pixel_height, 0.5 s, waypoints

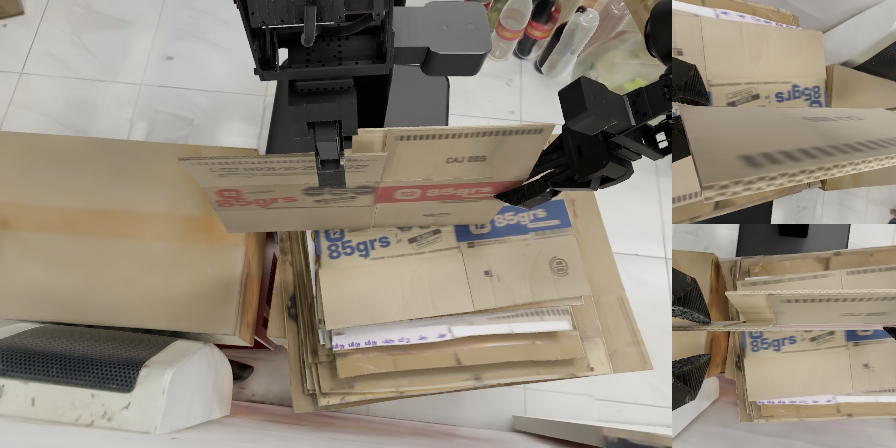R -3 496 245, 5 100 -1, 3 -1 -100, 29. L 238 649 272, -56 83 -5, -4 3 100, 5. Camera 944, 0 95 33, 100 0 0

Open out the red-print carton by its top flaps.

R360147471499500500501 L502193295500500500495
